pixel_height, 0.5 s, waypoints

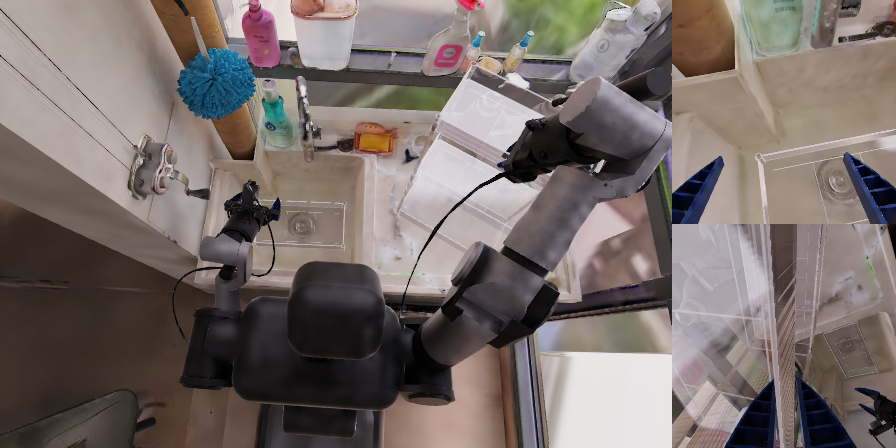R 348 696 364, -5 95 30, -51 23 -82, 16. L -220 1128 448, 15 61 78, 98 1 -20, 102. Camera 1209, 1 95 31, 100 -2 0

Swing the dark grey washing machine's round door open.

R504158515503500498542
